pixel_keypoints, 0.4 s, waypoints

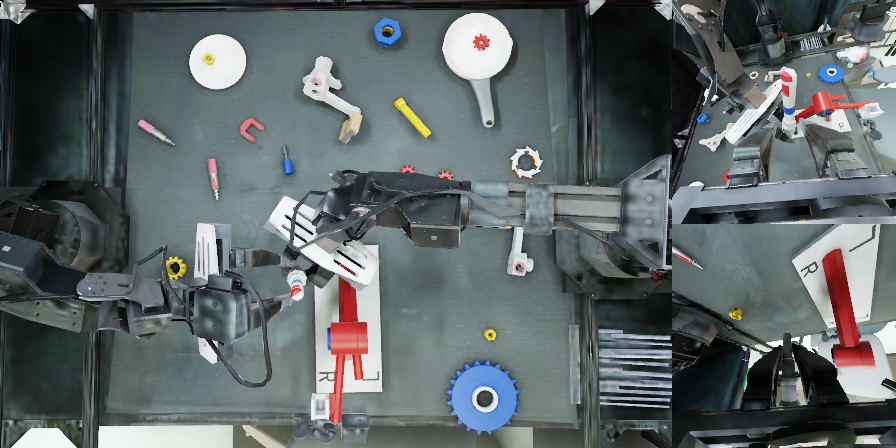R -59 72 670, -41 44 80, 81 57 10, 14. L -61 70 586, 82 -3 57, -1 100 6, 35. Camera 832, -1 -6 -100

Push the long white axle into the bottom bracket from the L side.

R492523499453568501465580498 L370597521462612518462553519
